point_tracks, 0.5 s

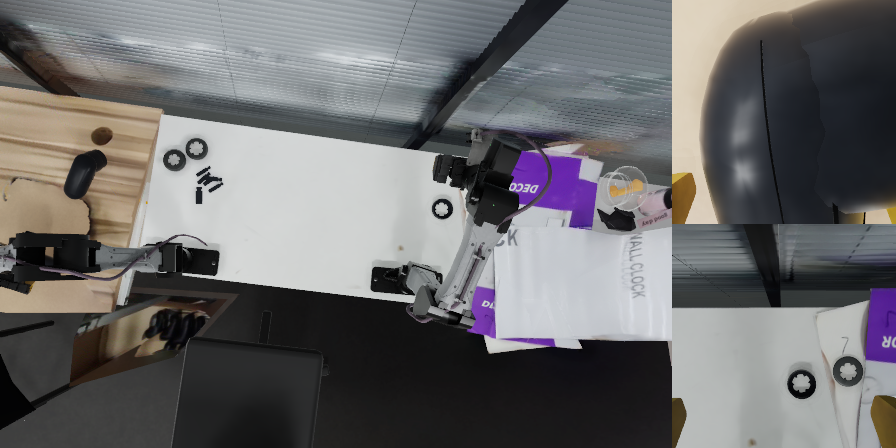R 291 -131 1123, -1 -39 92, 99 12 6, 94. L -785 102 1304, -6 9 99, 30 -95 11, 94. Camera 1390, 8 -9 -99
0: (479.5, 182.5, 1.012)
1: (440.2, 162.6, 1.119)
2: (489.5, 169.0, 1.126)
10: (9.4, 262.1, 1.185)
11: (44.4, 242.1, 1.310)
12: (28.5, 283.7, 1.298)

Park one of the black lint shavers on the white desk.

0: (479.5, 182.5, 1.012)
1: (440.2, 162.5, 1.119)
2: (489.5, 168.9, 1.126)
10: (9.6, 262.1, 1.186)
11: (41.8, 249.8, 1.309)
12: (31.7, 275.9, 1.301)
